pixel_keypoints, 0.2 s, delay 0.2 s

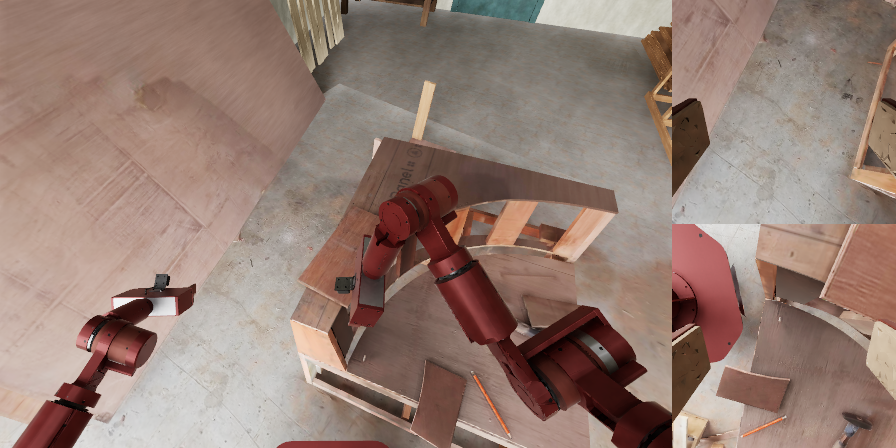R 42 162 652, -15 60 79, 12 -78 62, 74. L -407 168 819, -1 -6 100, 100 -2 1, 74. Base. Head 0 51. Camera 716, 1 -63 -78

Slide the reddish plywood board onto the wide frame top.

R534577500 B513494523
